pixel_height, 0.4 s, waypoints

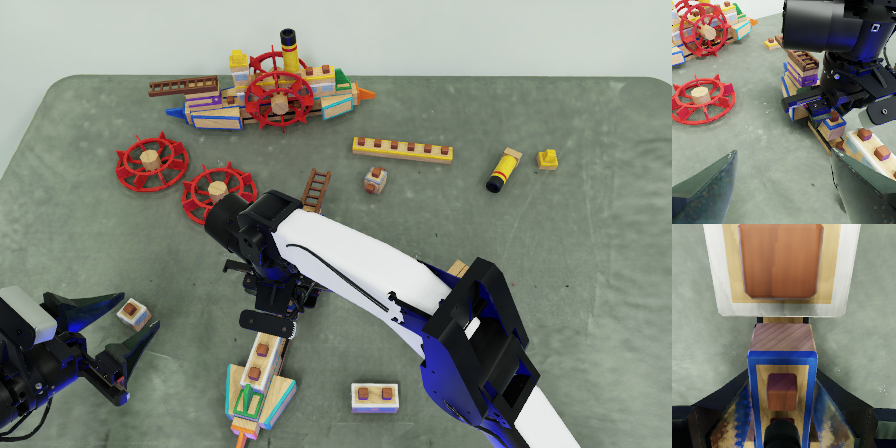R -69 681 346, 5 98 17, -97 0 25, 31. L -237 535 243, 55 40 74, 80 -1 -59, 59. Camera 715, 0 82 57, 100 0 0

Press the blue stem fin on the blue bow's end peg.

R294303014495500497469 L133315180500500500501
